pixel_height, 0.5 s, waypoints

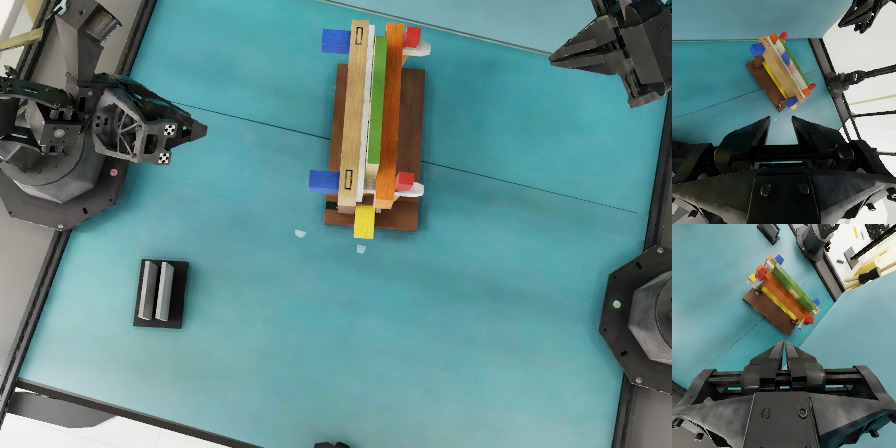R 258 696 365, -69 72 1, -47 -46 75, 0. L -166 696 288, 73 65 23, 63 -49 -60, 35. Camera 979, 0 97 23, 100 0 0

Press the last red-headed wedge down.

R553058283498500502500 L190120283499499500501
